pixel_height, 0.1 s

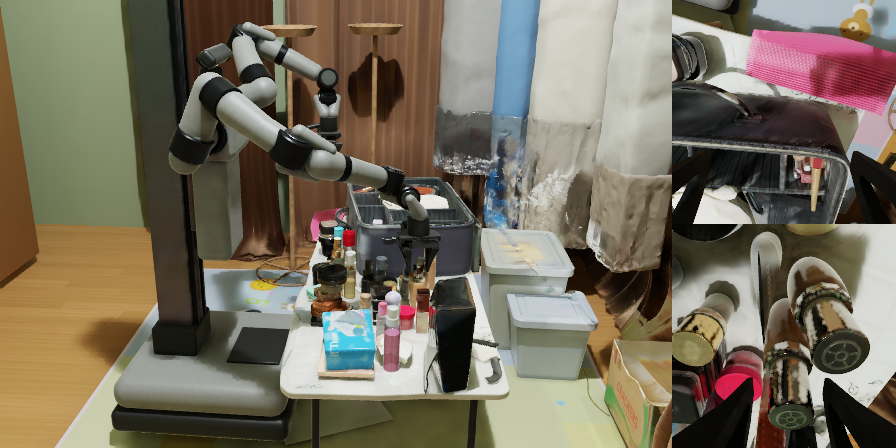R 209 710 1621, 3 99 -10, 99 -1 15, 45. L -22 566 2176, 1 100 -1, -16 1 99, 90. Camera 829, 0 34 94, 100 0 0

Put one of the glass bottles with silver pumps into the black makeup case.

R418268116500500501488 L329158263500500500500
